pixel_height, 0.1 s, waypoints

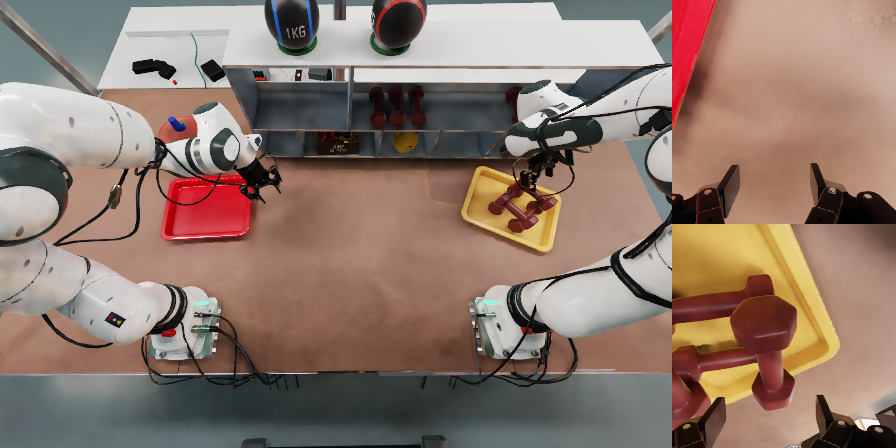R 700 795 445, 50 77 -39, 76 -19 62, 77. L -241 835 420, 27 94 -21, 83 -12 55, 63. Camera 935, -1 94 35, 100 1 0

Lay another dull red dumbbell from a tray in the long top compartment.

R537190106501500500499 L271196100500500500499
